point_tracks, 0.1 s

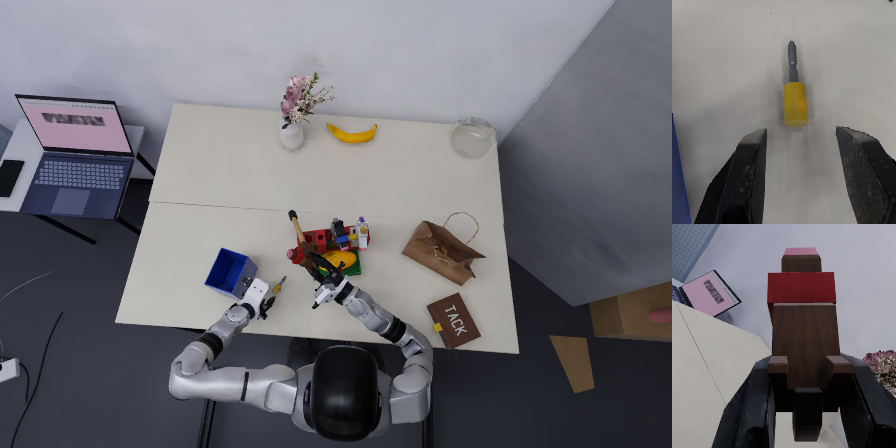R -69 92 930, -75 -66 1, 60 -68 -43, 26. L -195 206 1065, 36 -24 90, 84 50 -21, 33. Camera 1124, 1 -35 -93
0: (344.2, 290.9, 0.928)
1: (304.3, 265.3, 0.940)
2: (314.3, 253.9, 0.920)
10: (245.6, 312.6, 0.957)
11: (276.9, 298.8, 1.060)
12: (262.4, 289.1, 1.071)

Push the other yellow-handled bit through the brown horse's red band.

0: (344.3, 290.8, 0.928)
1: (307.1, 262.1, 0.934)
2: (311.5, 257.1, 0.926)
10: (252.0, 308.7, 0.986)
11: (281.4, 295.1, 1.089)
12: (267.3, 286.1, 1.100)
